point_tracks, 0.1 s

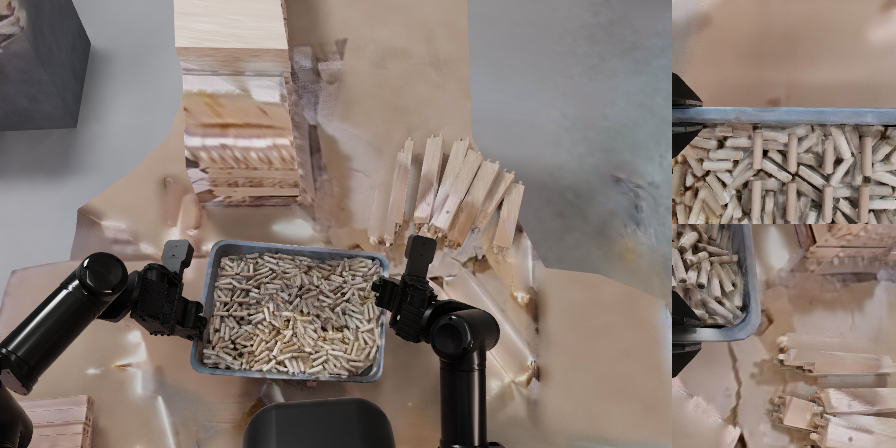R 105 124 1280, -17 -14 98, 96 22 20, 11. L -276 218 1225, 18 48 86, 98 -2 -19, 11. Camera 1320, 1 -49 -87
0: (402.6, 298.8, 1.163)
1: (379.8, 282.3, 1.277)
2: (393.7, 285.3, 1.283)
10: (172.8, 312.3, 1.122)
11: (204.5, 333.8, 1.223)
12: (189.9, 333.6, 1.228)

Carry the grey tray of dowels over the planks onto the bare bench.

0: (383.5, 296.2, 1.163)
1: (365.1, 280.7, 1.278)
2: (374.2, 282.7, 1.282)
10: (153.6, 308.7, 1.123)
11: (184.3, 330.7, 1.224)
12: (174.9, 330.6, 1.228)
